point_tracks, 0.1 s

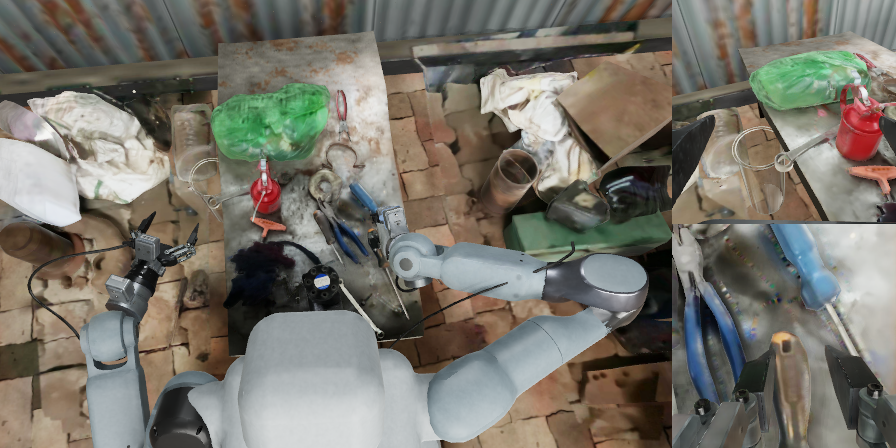R 112 18 1283, -14 -16 98, 96 -27 9, 34. L -359 -14 1118, 25 -78 58, 96 26 -7, 101. Camera 1276, 0 -34 -94
0: (390.6, 239.8, 1.166)
1: (369.3, 234.0, 1.281)
2: (389.1, 228.3, 1.286)
10: (152.6, 261.4, 1.049)
11: (202.6, 224.6, 1.114)
12: (151.9, 210.8, 1.122)

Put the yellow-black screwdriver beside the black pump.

0: (391.5, 244.4, 1.162)
1: (369.5, 238.4, 1.277)
2: (389.7, 232.5, 1.282)
